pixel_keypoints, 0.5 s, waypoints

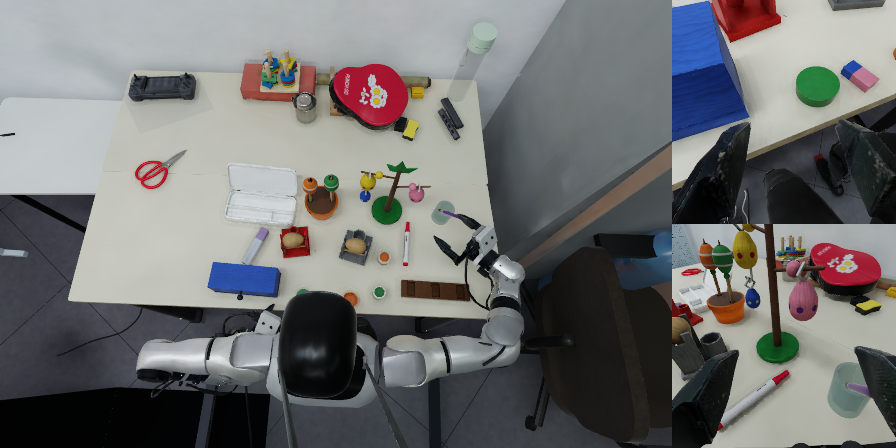R 281 10 908, -67 -62 42, 74 -63 25, 82. L -137 230 947, 38 -54 75, 90 41 -16, 60. Camera 1004, 0 -35 -94

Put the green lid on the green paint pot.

R652553500597526499626486501 L433672504474635498447609503
